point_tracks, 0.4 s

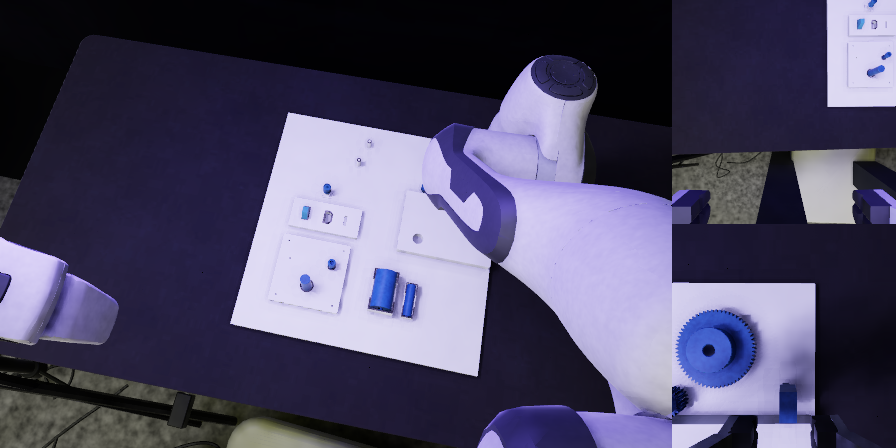R 245 -63 810, 1 34 94, 98 18 -7, 29. L -291 83 494, 1 35 94, 98 20 -8, 78. Camera 807, 0 -33 -94
0: (515.0, 148.4, 0.697)
1: (475.3, 181.8, 0.812)
2: (506.2, 187.2, 0.808)
10: (-55.3, 278.7, 0.381)
11: (82.3, 320.4, 0.490)
12: (-11.8, 298.9, 0.498)

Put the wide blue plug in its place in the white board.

0: (517.9, 149.1, 0.700)
1: (476.9, 181.6, 0.815)
2: (508.2, 187.5, 0.812)
10: (-55.3, 278.7, 0.381)
11: (82.4, 320.4, 0.490)
12: (-11.9, 298.9, 0.498)
